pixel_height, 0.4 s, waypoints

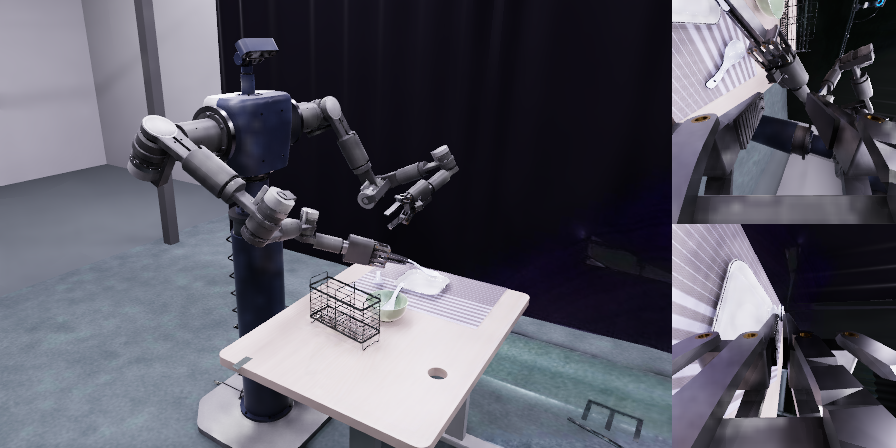R 218 691 1541, 96 27 6, 27 -96 -4, 4. L 184 590 1657, -72 37 -59, -25 -93 -27, 48. Camera 781, 0 34 94, 100 0 0

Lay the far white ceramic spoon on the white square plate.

R402262084500499501496 L390220191500500500502
